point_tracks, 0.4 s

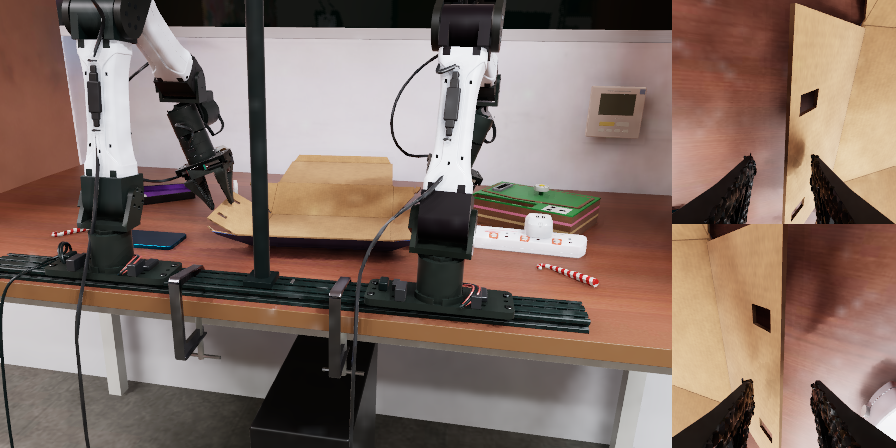R 193 -31 1112, -33 88 34, 94 34 4, 35. L -229 -46 1152, 34 90 28, 94 -30 -18, 34. Camera 367, 1 -95 -31
0: (462.6, 149.9, 1.072)
1: (423.6, 202.8, 1.111)
2: (450.3, 212.6, 1.113)
10: (195.9, 144.1, 1.119)
11: (232.9, 196.5, 1.147)
12: (208.2, 204.9, 1.157)

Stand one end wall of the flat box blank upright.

0: (460.0, 157.2, 1.070)
1: (421.0, 210.0, 1.107)
2: (447.3, 220.1, 1.108)
10: (197.5, 150.9, 1.116)
11: (234.0, 203.9, 1.142)
12: (209.0, 212.1, 1.151)
